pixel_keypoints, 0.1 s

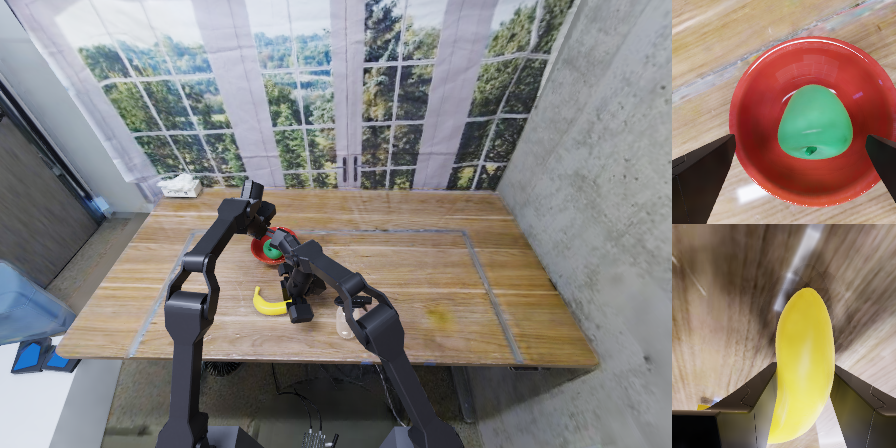R -145 243 853, -38 72 58, 33 69 -65, 27. L -227 43 926, 7 31 95, 91 37 -19, 86. Camera 797, 0 -71 -71

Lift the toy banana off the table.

R464580486450613477452622498 L411499502440523502411508501
